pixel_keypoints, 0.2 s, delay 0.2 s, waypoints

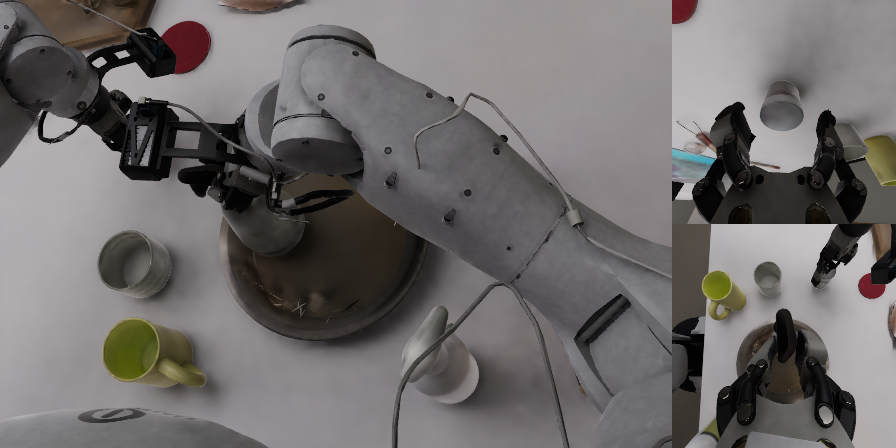R -126 -48 764, -50 20 85, 9 -96 28, 26. L -277 -117 990, 27 29 92, 62 67 -40, 90. Camera 859, -26 -30 -92

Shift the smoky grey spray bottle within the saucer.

R430397527385464526388422521 L258325513320405520295358503
